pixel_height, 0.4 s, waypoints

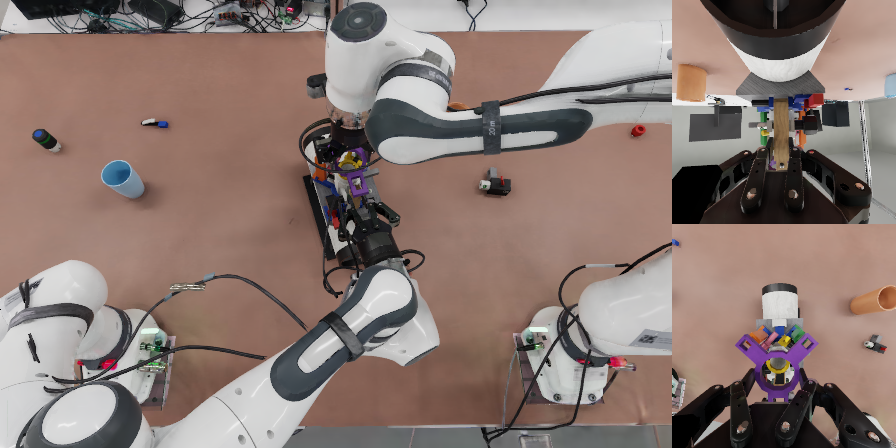R 26 724 409, 0 100 0, 96 0 28, 69. L 41 785 353, -28 24 93, -96 0 -29, 24. Camera 1038, 0 94 35, 100 0 0

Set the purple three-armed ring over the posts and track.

R349162311500499500460 L357199252500500500476
